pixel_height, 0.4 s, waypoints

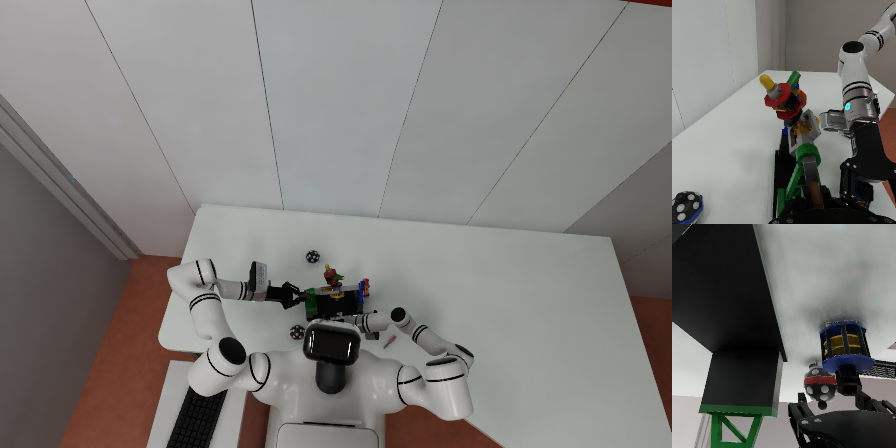R -49 1359 384, -87 50 3, 0 7 -100, 62. L -81 1297 479, 87 49 10, 11 0 -99, 12. Camera 1423, 2 86 51, 100 -3 0

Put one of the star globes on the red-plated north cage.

R299332039500500500501 L302296127500500500488
